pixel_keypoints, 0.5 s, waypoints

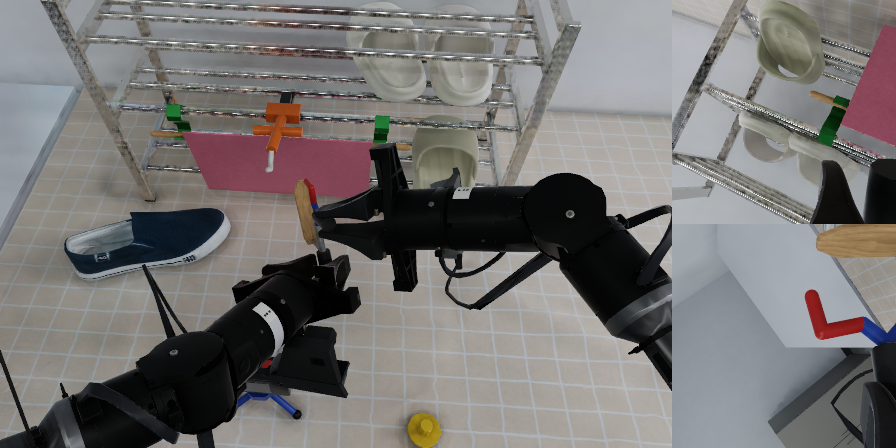R -4 -3 527, -87 1 49, 19 93 32, 14. L -12 50 590, 45 -36 81, -87 0 49, 36. Camera 764, 0 -58 -81

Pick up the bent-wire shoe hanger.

R611492499495482504498508495 L430643500482564485497565515
